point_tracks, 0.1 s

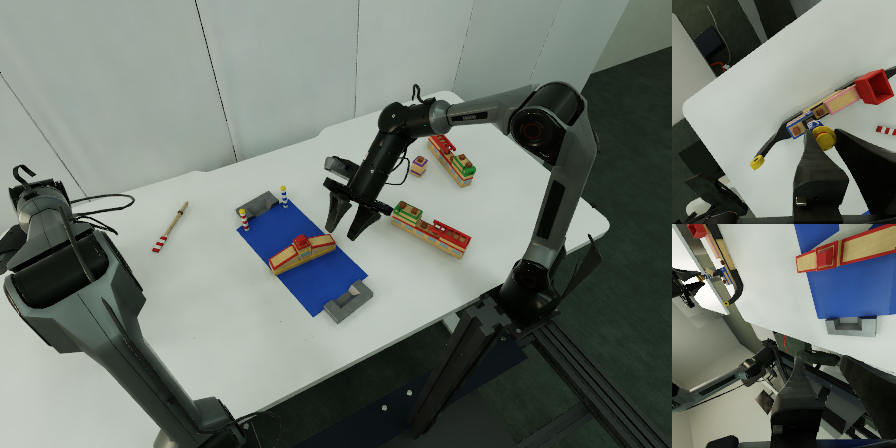R 12 10 785, -47 86 18, 75 28 60, 50. L -480 113 747, -24 65 72, 5 -73 68, 29. Camera 804, 0 -63 -78
0: (372.1, 174.3, 0.763)
1: (328.1, 224.0, 0.764)
2: (355.2, 234.0, 0.806)
10: (58.9, 245.5, 0.660)
11: (82.0, 274.6, 0.763)
12: (69.0, 296.8, 0.730)

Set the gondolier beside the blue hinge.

0: (374.4, 173.1, 0.764)
1: (330.8, 223.0, 0.768)
2: (357.8, 232.2, 0.811)
10: (58.9, 245.5, 0.660)
11: (78.2, 281.0, 0.753)
12: (72.9, 290.0, 0.740)
